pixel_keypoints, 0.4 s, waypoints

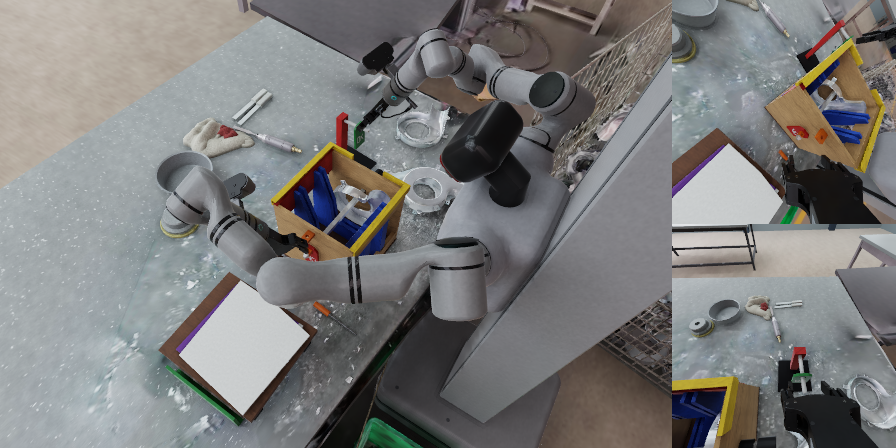R 87 -277 1221, -36 24 90, 64 -64 43, 58. L -98 65 1002, 41 33 85, 88 -39 -27, 57. Camera 1090, 0 -56 -83

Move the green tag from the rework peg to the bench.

R553314500524357502540336499 L416525500463532500431537512
